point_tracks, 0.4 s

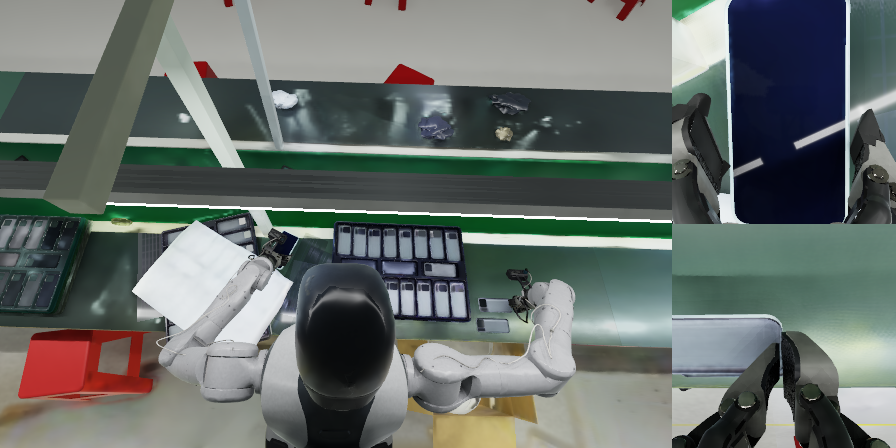R 697 321 1238, -1 37 93, 100 3 0, 1. L -231 113 1321, 21 -27 94, 89 45 -7, 89. Camera 1323, 1 -37 -93
0: (530.5, 300.9, 1.127)
1: (509.8, 305.2, 1.238)
2: (515.2, 305.4, 1.238)
10: (269.5, 261.7, 1.209)
11: (292.6, 256.6, 1.317)
12: (269.9, 245.0, 1.325)

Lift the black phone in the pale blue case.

0: (526.5, 302.5, 1.153)
1: (506.8, 306.6, 1.264)
2: (511.7, 306.8, 1.264)
10: (269.6, 261.4, 1.205)
11: (288.5, 253.9, 1.315)
12: (274.4, 246.7, 1.320)
